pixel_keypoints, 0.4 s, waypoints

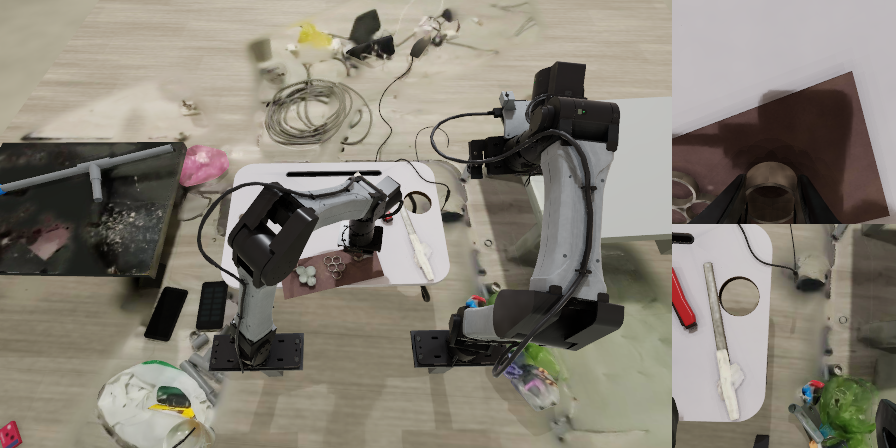R 308 -113 681, 1 4 100, 100 -5 -1, 98. L 58 73 903, 0 52 85, 99 14 -9, 24. Camera 848, -2 -50 -86

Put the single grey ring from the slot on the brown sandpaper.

R692389500 L526510506528546507521545505
